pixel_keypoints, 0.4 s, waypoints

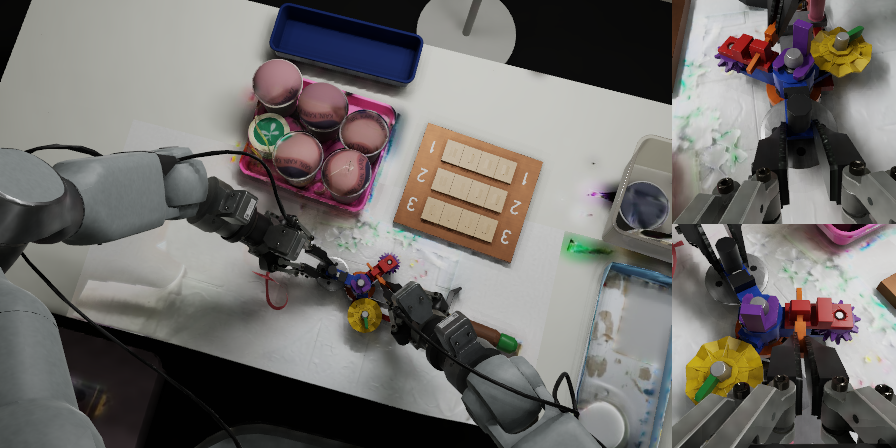R 78 96 1274, -42 -39 82, 79 -60 12, 7. L -14 72 1291, 69 43 58, -39 90 -20, 17. Camera 1317, 0 -22 -97

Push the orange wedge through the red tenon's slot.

R589650499539605499560581500 L435521500489578501494560499
